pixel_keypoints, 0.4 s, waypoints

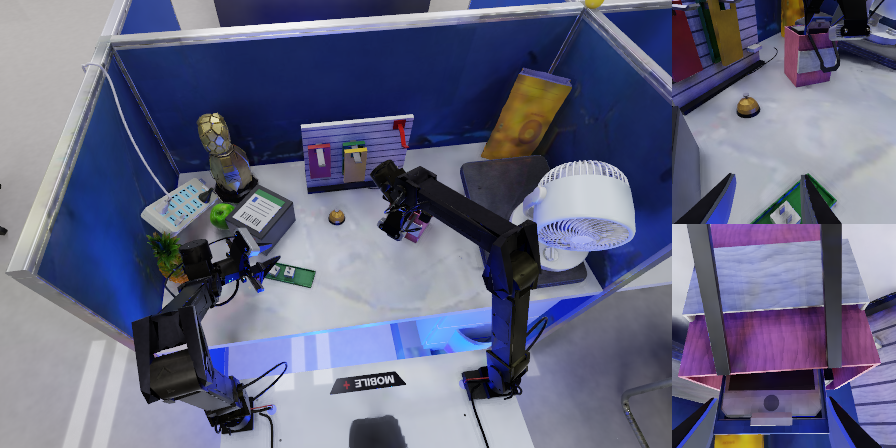R 208 -62 987, 33 -1 94, -81 -51 28, 64. L -160 72 915, 79 -32 52, 57 68 -46, 40. Camera 939, 0 -56 -83

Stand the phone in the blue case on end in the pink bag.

R567463532580478533567467523 L391570500442555502432532498
